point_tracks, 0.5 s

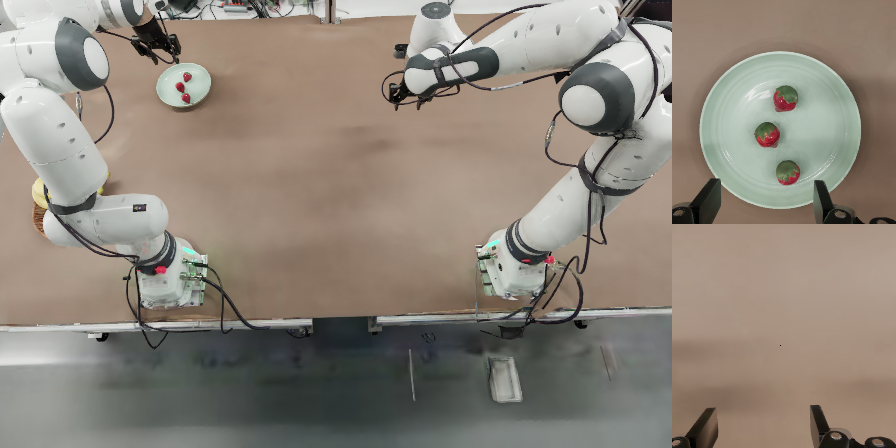R 229 -374 1188, -1 35 94, 100 -3 2, 63. L -567 -545 1245, 1 34 94, 100 -3 0, 64. Camera 1131, 0 -35 -94
0: (415.4, 80.4, 1.075)
1: (394.6, 107.6, 1.187)
2: (420.6, 106.9, 1.188)
10: (149.8, 31.9, 1.132)
11: (179.5, 61.1, 1.245)
12: (154.4, 61.9, 1.245)

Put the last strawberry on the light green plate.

0: (415.3, 80.4, 1.075)
1: (394.5, 107.6, 1.187)
2: (420.6, 106.9, 1.188)
10: (149.2, 32.7, 1.124)
11: (178.6, 62.3, 1.237)
12: (153.2, 62.9, 1.236)
